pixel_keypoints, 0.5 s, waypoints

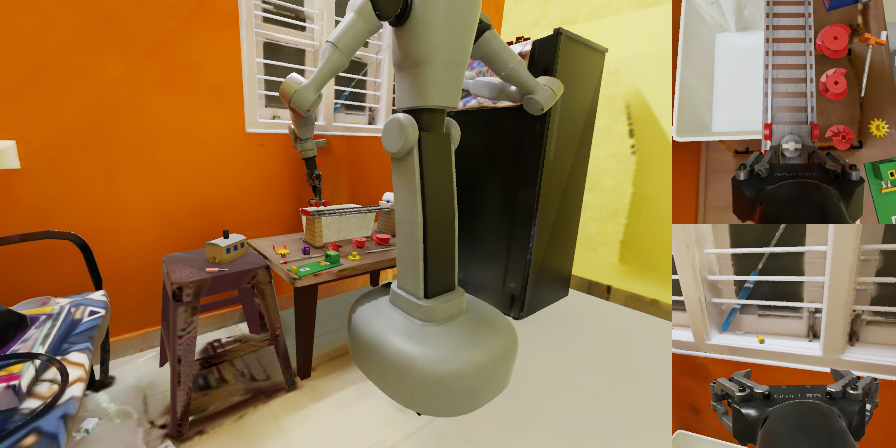R 373 -600 1605, -71 10 69, 68 -17 72, 102. L -78 -121 1400, 20 91 35, 51 20 -83, 30. Camera 450, 1 -97 -25

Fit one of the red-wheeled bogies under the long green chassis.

L504407484522436494520436477
